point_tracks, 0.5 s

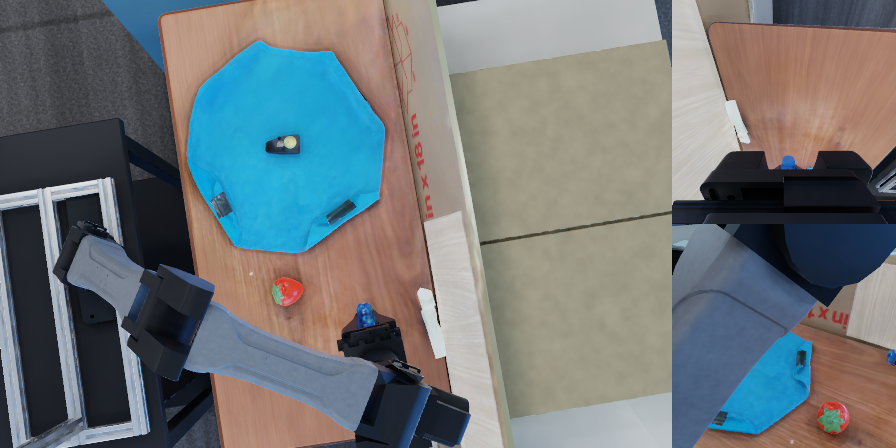R 42 127 972, -1 -12 99, -98 21 1, 18. Camera 1052, 0 -7 -100
0: (372.5, 343.4, 0.853)
1: (380.6, 314.8, 0.972)
2: (353.2, 320.6, 0.973)

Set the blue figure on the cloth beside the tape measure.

0: (352.4, 296.0, 0.844)
1: (350.9, 272.1, 0.962)
2: (339.2, 281.3, 0.963)
